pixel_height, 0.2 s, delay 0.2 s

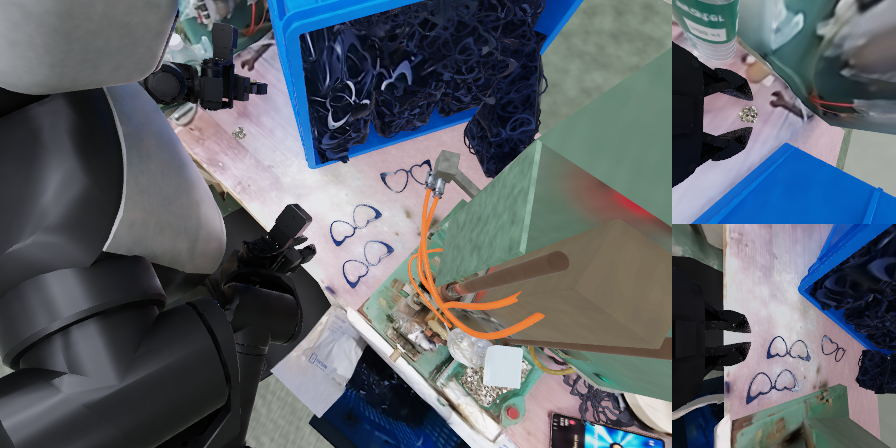R -66 813 185, 36 86 37, 71 1 -71, 16. L -233 849 645, 15 77 62, 97 -1 -22, 51. Camera 858, 0 96 27, 100 0 0

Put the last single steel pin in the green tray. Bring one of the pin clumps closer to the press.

R314242018500500500499 L252086007498500501499
